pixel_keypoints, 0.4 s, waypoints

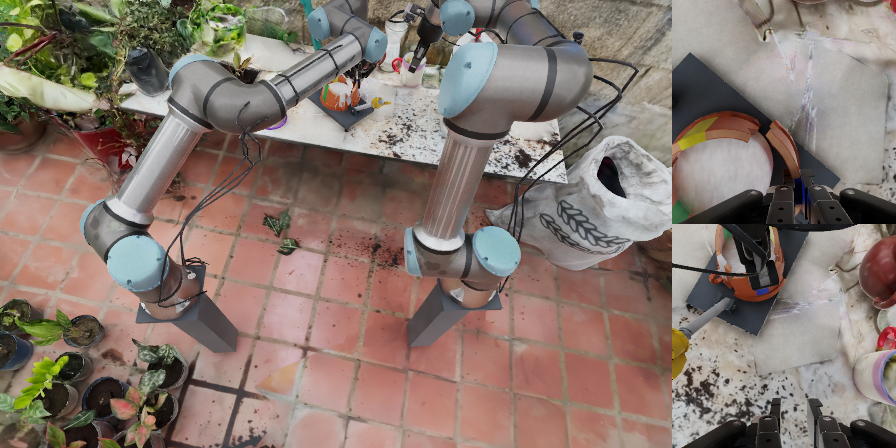R 246 -498 1164, -18 39 90, 38 -82 43, 25. L 72 -476 1252, 8 52 85, 99 5 -13, 9. Camera 947, 2 -49 -87

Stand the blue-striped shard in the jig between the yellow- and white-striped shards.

R593216500575270502579260499 L518246507522293506517294505
